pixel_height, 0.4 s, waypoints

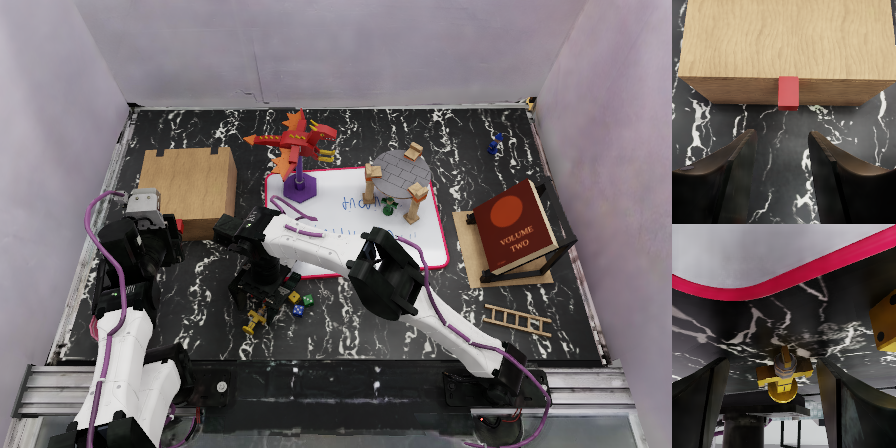R -162 918 327, -10 98 -20, 90 0 -44, 67. L -338 801 442, -7 46 88, 100 -1 8, 41. Camera 930, 1 86 51, 100 -1 0

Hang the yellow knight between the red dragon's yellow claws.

R256311014500499501501 L169241122495502500501
